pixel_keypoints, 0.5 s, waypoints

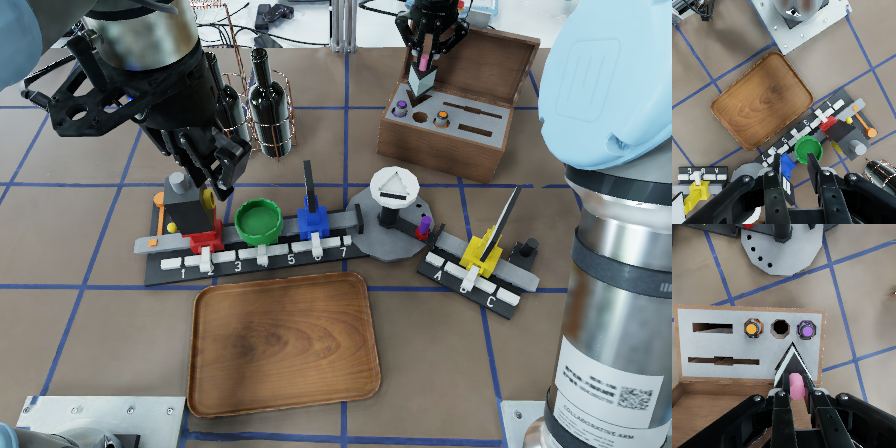R 172 -316 803, 1 54 84, -95 -25 17, 17. L -142 -48 471, 1 54 84, -86 -43 29, 33. Camera 702, -1 -54 -84

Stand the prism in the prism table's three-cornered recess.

R610111304599201339589207323 L341314500361425498393450501
